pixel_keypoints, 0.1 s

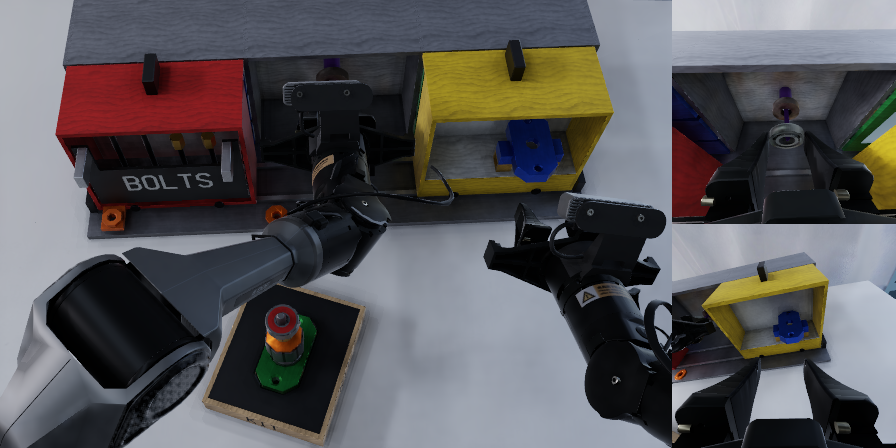R 215 -4 723, -7 -57 82, 98 10 16, 47. L -2 -124 822, -5 -58 81, 100 -4 4, 38. Camera 755, 0 -48 -88

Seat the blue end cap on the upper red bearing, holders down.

R755610500679489499745500501 L504421500521340501478342502
